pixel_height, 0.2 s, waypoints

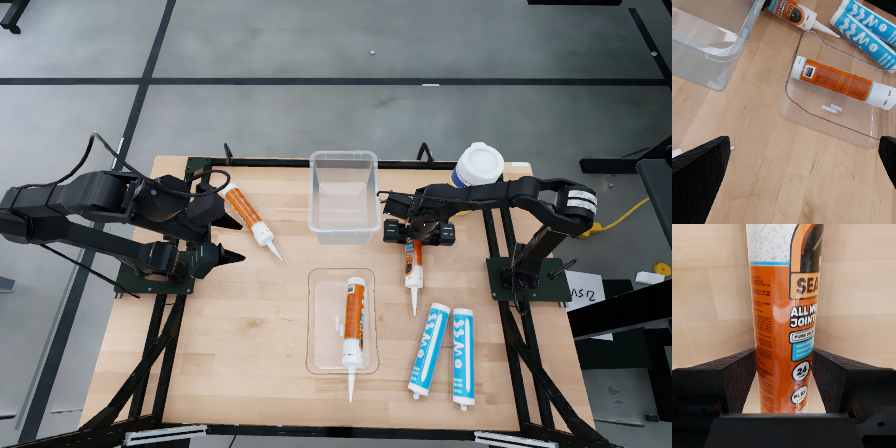R 219 901 338, 1 100 -1, -100 1 7, 46. L -201 640 242, 71 71 -4, 25 -30 -92, 79. Camera 920, 0 92 40, 100 0 0

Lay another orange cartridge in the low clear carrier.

R413243020500500500479 L238242281500500500501
